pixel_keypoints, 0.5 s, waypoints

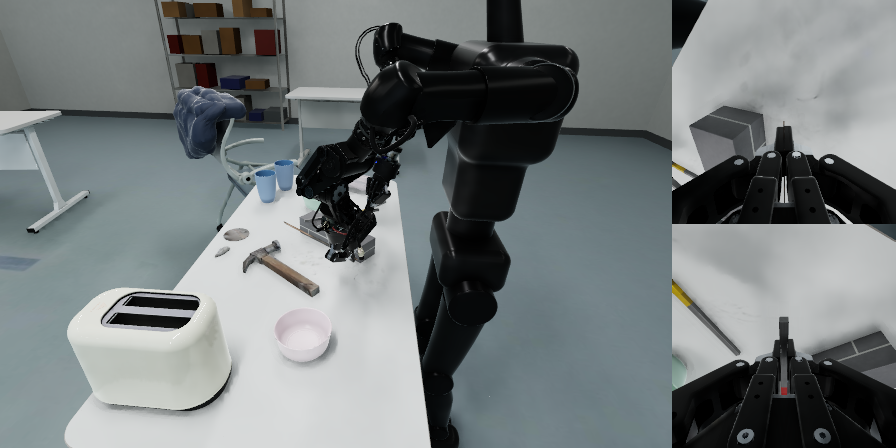R 104 -49 1121, -33 87 36, 29 46 -84, 8. L 39 85 923, 23 60 77, -64 69 -35, 3. Camera 572, 0 -88 -48

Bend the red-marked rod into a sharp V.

R547424500531475496534479503 L506528519511574515520559519
